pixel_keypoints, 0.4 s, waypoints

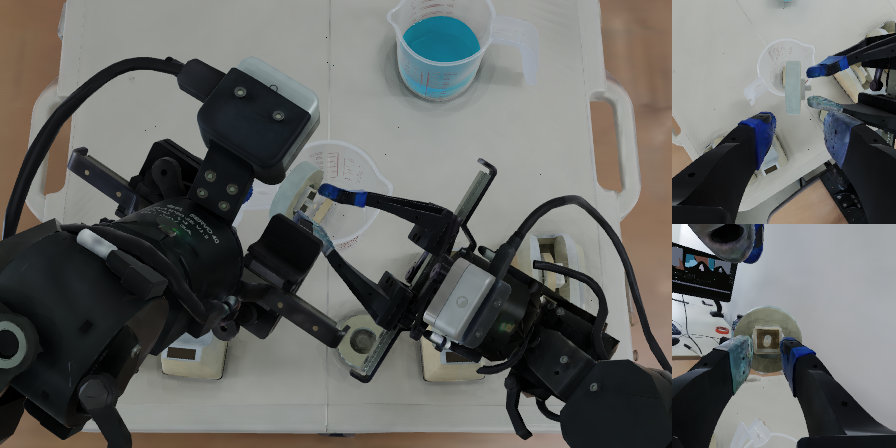R -11 -10 535, -85 -51 -14, 52 -86 -4, 17. L -40 -9 484, 31 -25 92, 83 54 -14, 31. Camera 733, -3 -29 -96

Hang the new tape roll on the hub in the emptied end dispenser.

R631611506476495506491457507 L332554512463500511400438509
